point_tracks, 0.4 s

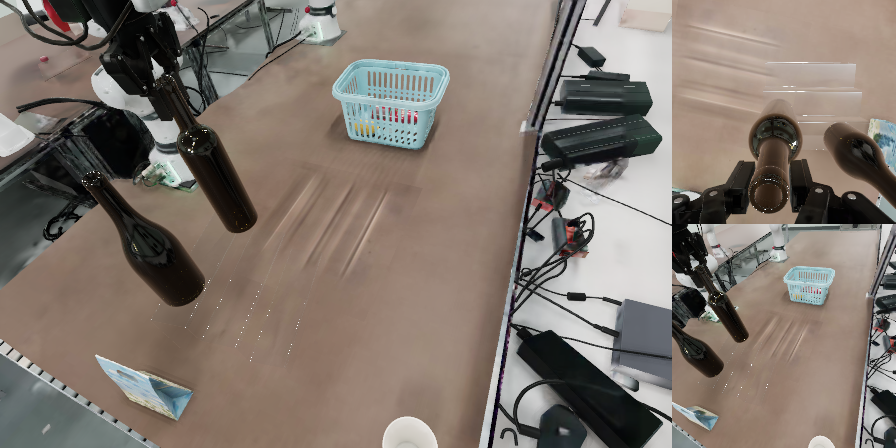R -252 -188 564, 14 63 76, -20 77 -60, 29. Camera 742, -11 -65 -75
0: (127.7, 19.6, 0.472)
1: (179.6, 93.2, 0.578)
2: (164.8, 111.3, 0.549)

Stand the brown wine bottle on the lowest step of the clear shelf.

0: (187.0, 32.5, 0.453)
1: (223.8, 112.9, 0.549)
2: (218.0, 120.6, 0.537)
